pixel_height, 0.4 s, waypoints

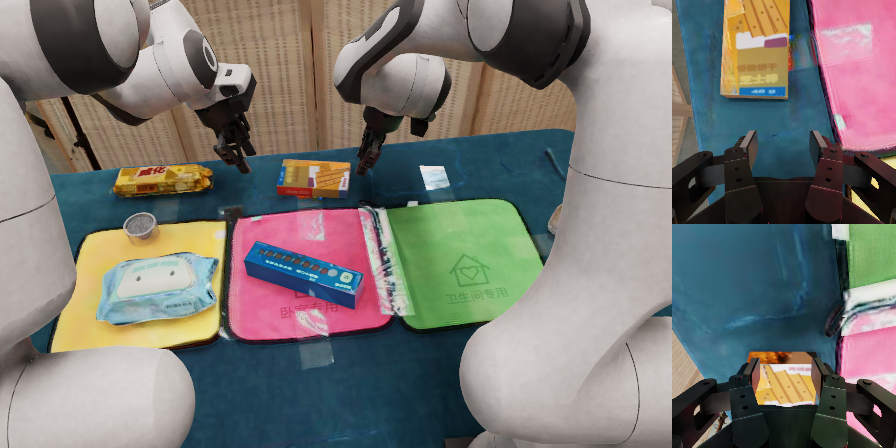R 46 698 798, -29 96 3, -10 0 -99, 46. L -193 675 784, 31 95 -2, -8 0 -100, 47. Camera 771, -1 75 66, 100 2 0

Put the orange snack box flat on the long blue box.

R363160074500500500501 L259155082500501501499
